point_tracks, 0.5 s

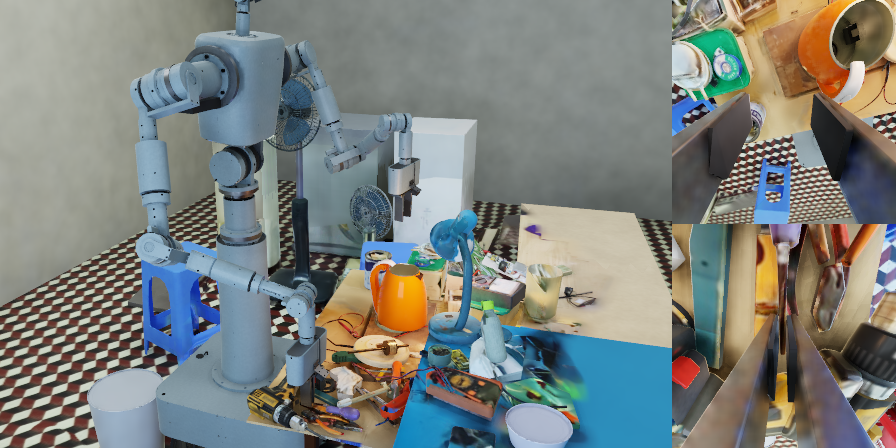R -74 454 1628, -1 94 34, -43 31 -85, 5. L 218 -30 2051, 0 94 35, -53 30 -79, 48. Camera 1017, 0 -94 -34
0: (307.1, 359.6, 1.588)
1: (309.8, 397.2, 1.639)
2: (305.2, 402.5, 1.618)
10: (404.2, 179.4, 2.009)
11: (398.1, 217.9, 2.024)
12: (407.6, 211.8, 2.078)

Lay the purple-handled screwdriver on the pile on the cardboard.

0: (307.0, 359.7, 1.588)
1: (311.0, 395.8, 1.646)
2: (303.8, 404.2, 1.611)
10: (403.2, 179.9, 2.005)
11: (397.3, 218.5, 2.020)
12: (406.8, 212.5, 2.074)
